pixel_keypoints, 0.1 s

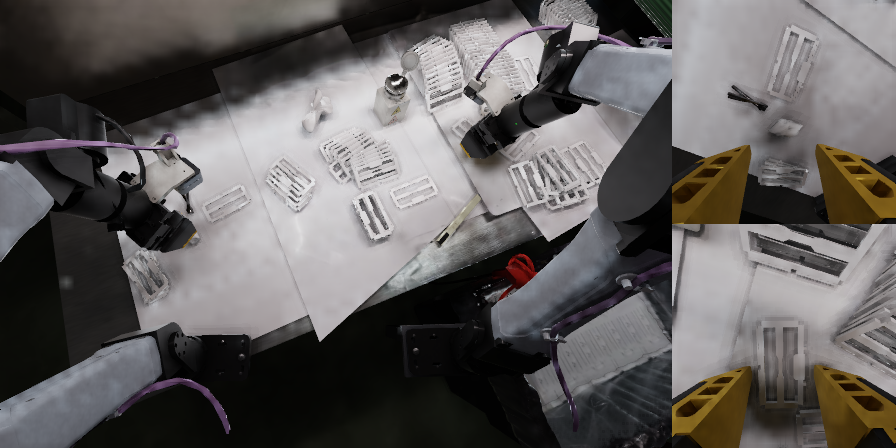R 288 -178 627, -23 3 97, 75 -63 20, 59. L -273 -7 515, 10 18 98, 79 59 -19, 60. Camera 573, 0 -29 -96

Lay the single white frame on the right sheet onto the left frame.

R690335500630385501653353499 L279467500353515500320473500
